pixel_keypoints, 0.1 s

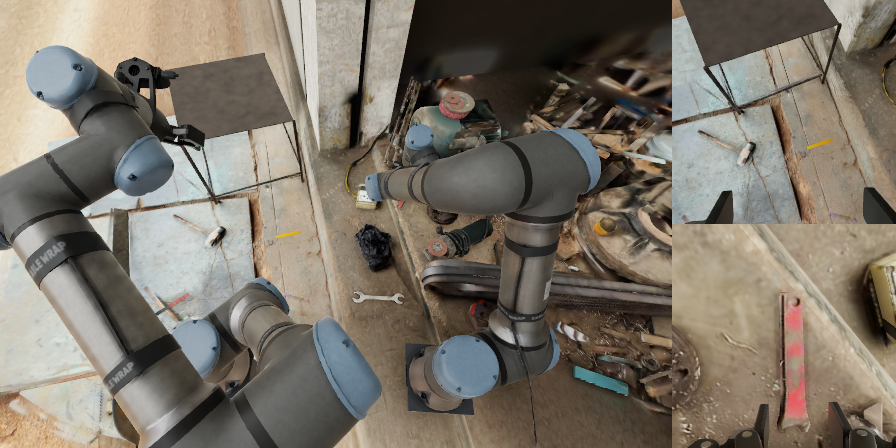R 262 -148 1243, 11 29 95, -87 -43 23, 45. L -332 -166 735, 2 5 100, 100 5 -2, 87. Camera 1073, 2 -50 -87

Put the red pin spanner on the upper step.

R577416502580443503567434501
